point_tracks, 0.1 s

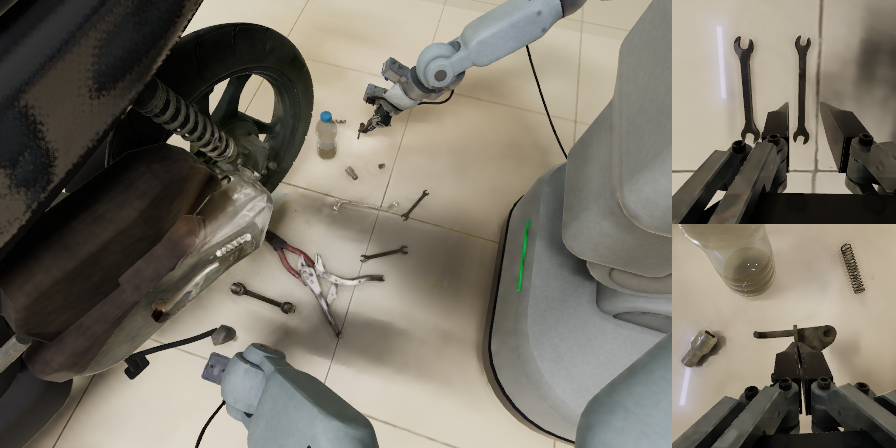R 83 -267 1126, -49 29 82, 23 -87 45, 3. L -140 344 819, -10 42 90, 31 -85 43, 23. Camera 956, 0 -46 -89
0: (390.5, 107.5, 1.027)
1: (364.4, 133.2, 1.121)
2: (365.9, 127.1, 1.131)
10: (264.3, 387.4, 0.711)
11: (272.2, 379.8, 0.828)
12: (264.1, 401.4, 0.810)

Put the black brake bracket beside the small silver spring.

0: (381.3, 96.8, 1.051)
1: (357.3, 119.1, 1.151)
2: (360.1, 114.4, 1.159)
10: (274.2, 376.8, 0.720)
11: (279.9, 370.5, 0.837)
12: (272.5, 392.2, 0.818)
